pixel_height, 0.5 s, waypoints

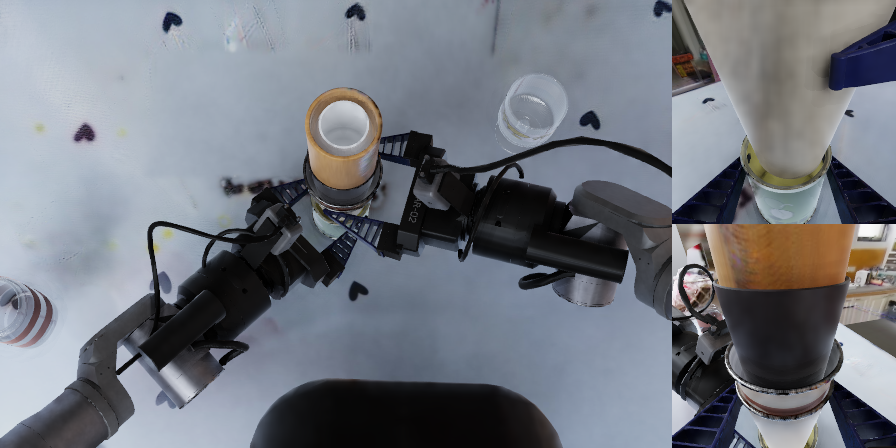R 6 980 274, -95 13 28, 28 0 96, 77. L 6 1080 276, 71 21 68, 69 1 -72, 72. Camera 1145, 0 98 22, 100 0 0

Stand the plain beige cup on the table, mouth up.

R340174183501500501485 L341200066500500500487
